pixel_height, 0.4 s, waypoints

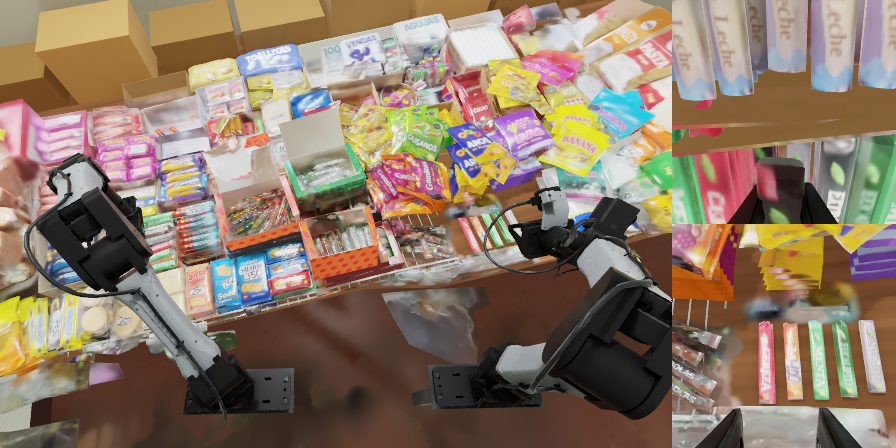R 387 744 360, -23 72 65, 97 9 24, 35. L -495 832 389, 2 100 -6, -30 6 95, 17. Camera 922, -2 89 45, 100 2 0

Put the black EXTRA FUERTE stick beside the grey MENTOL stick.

R489212249516489493501 L137221193512510503483
